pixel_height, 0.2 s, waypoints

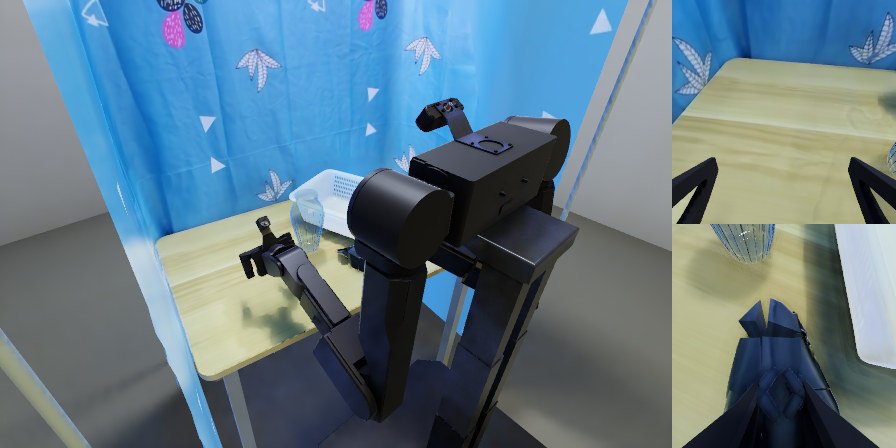R 90 689 867, -54 75 37, 57 0 82, 31. L -203 618 775, -58 38 72, 78 -2 63, 99. Camera 739, 0 56 83, 100 0 0

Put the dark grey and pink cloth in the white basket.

R370241093505496509469
